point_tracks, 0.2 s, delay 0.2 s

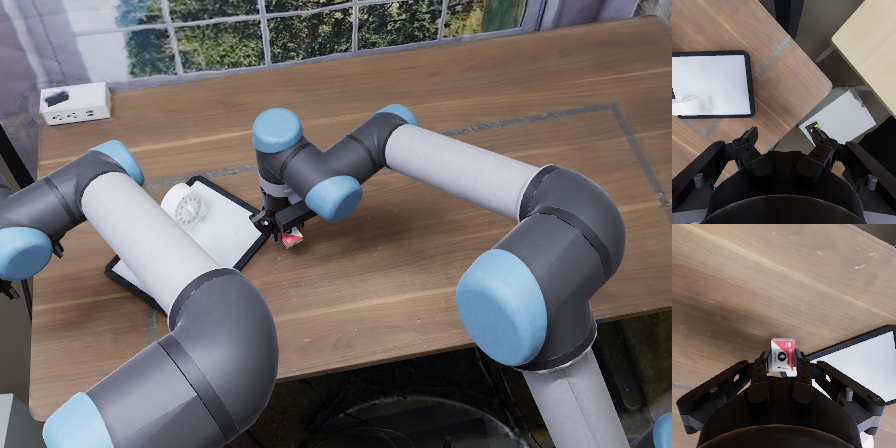R -90 8 1358, 0 53 85, -84 46 -29, 35. L -482 78 1173, -1 53 85, -58 69 -44, 85. Camera 1238, 0 -53 -85
0: (283.5, 191.7, 1.256)
1: (300.0, 221.7, 1.366)
2: (274.7, 235.3, 1.350)
10: (7.4, 233.8, 1.071)
11: (10.1, 296.7, 1.150)
12: (59.9, 249.9, 1.196)

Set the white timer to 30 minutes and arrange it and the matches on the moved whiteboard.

0: (227.2, 204.7, 1.248)
1: (240.2, 238.2, 1.352)
2: (230.7, 243.3, 1.347)
10: (7.6, 233.5, 1.071)
11: (10.1, 296.5, 1.150)
12: (60.0, 249.7, 1.196)
